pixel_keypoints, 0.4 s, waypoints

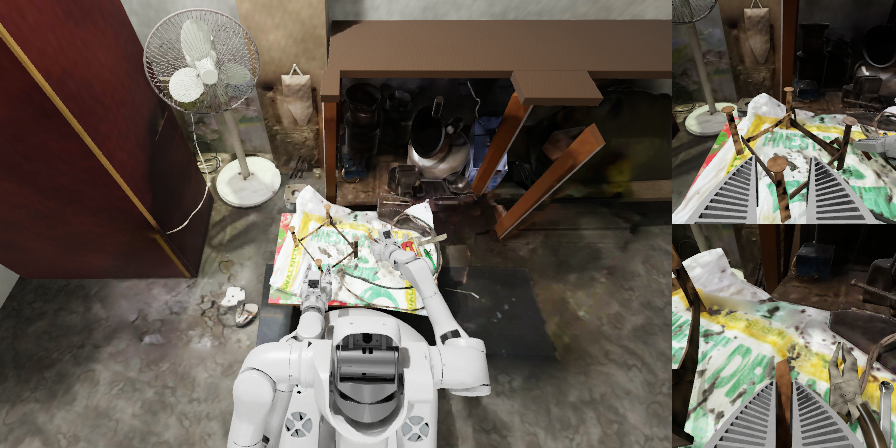R 161 74 1527, -24 -19 95, 94 -29 18, 14. L -59 154 1268, 4 -47 88, 100 2 -3, 56. Camera 1323, -2 -57 -82

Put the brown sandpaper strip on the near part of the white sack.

R549530466537520470542519468 L481596500495564500472564500
